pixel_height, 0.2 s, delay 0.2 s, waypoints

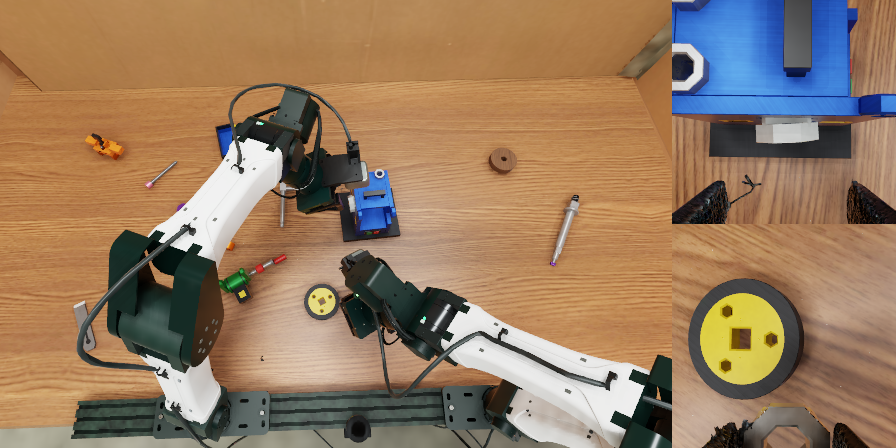R 35 712 124, -42 88 24, 82 25 51, 30. L 4 652 314, 50 86 6, 11 1 -99, 43. Camera 785, 1 93 37, 100 -1 0

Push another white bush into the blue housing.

R362297087479515510470 L336196133501499499501
